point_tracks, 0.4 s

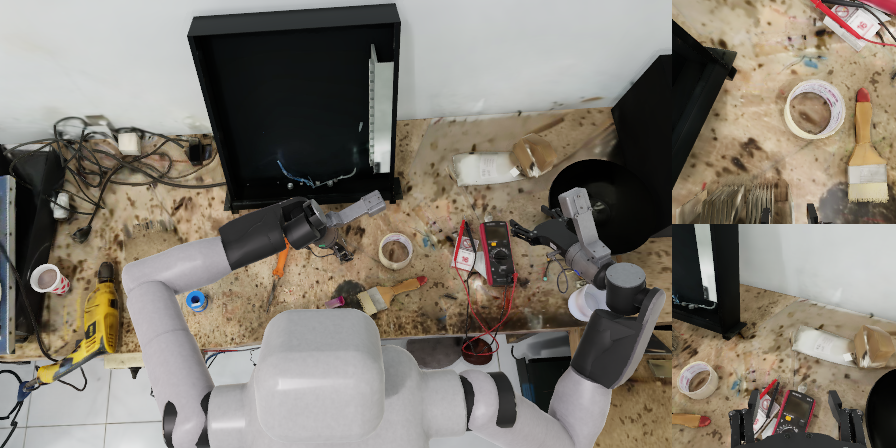R 414 -13 1099, -33 -47 82, 91 -38 15, 70. L 22 58 1275, 31 23 92, 44 82 -36, 38. Camera 1312, -2 -36 -93
0: (569.9, 246.6, 1.001)
1: (512.3, 226.1, 1.092)
2: (548.7, 210.0, 1.105)
10: (329.1, 237.5, 1.165)
11: (350.2, 257.5, 1.265)
12: (339.6, 237.8, 1.286)

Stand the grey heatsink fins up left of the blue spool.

10: (322.8, 228.3, 1.170)
11: (340.8, 249.0, 1.274)
12: (329.9, 229.1, 1.293)
